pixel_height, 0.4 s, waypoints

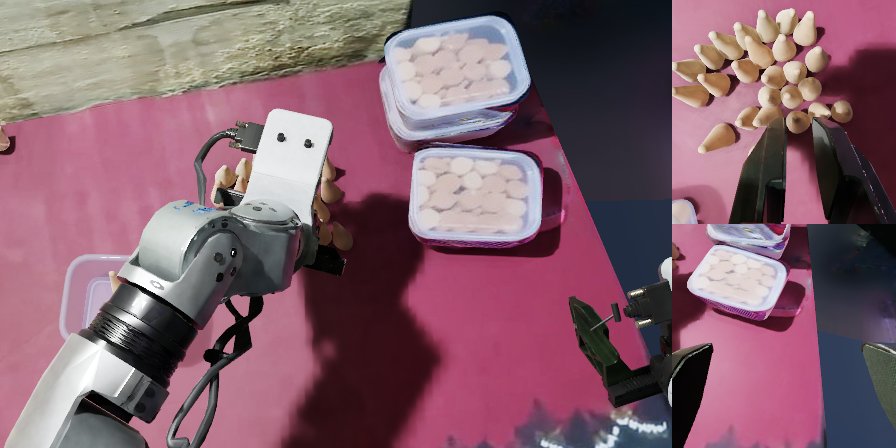R 213 603 185, -21 60 77, 96 -1 27, 82. L -32 696 277, 14 87 47, 97 -1 -26, 15. Camera 746, 0 93 37, 100 0 0

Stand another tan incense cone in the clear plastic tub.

R638292144500500500500 L298222036501500501499
